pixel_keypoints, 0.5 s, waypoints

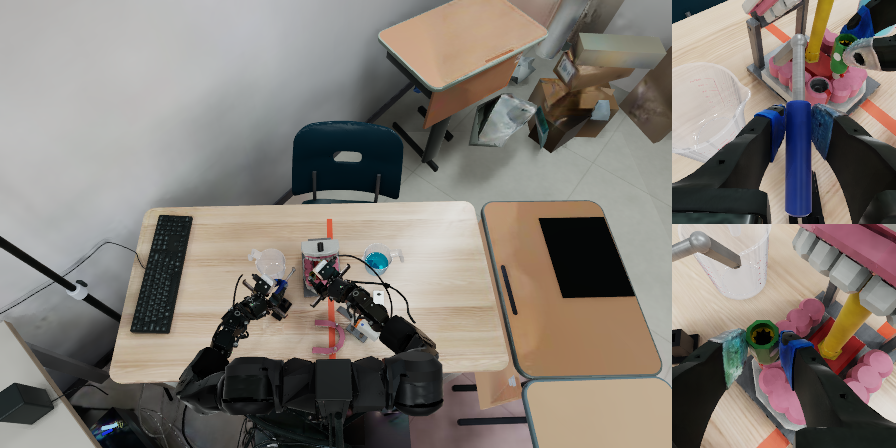R -69 156 1264, -67 -26 70, 65 -67 37, 19. L -156 178 1235, 57 -42 71, 78 56 -30, 16. Camera 1295, 1 -49 -87

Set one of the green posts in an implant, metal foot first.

R502597511473577512478571506 L420623501451592503446586499
